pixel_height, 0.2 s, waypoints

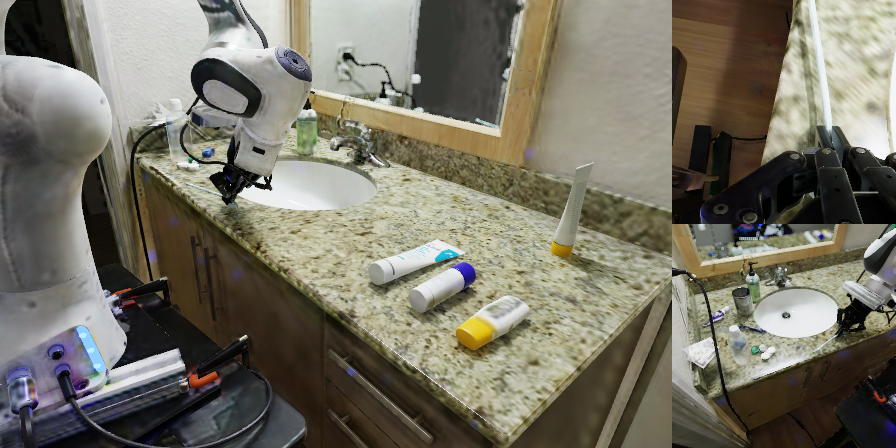R -216 350 845, -42 83 36, 65 0 76, 6. Camera 373, 1 43 90, 100 -2 0

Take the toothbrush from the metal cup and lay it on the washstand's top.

R234198019500501501494
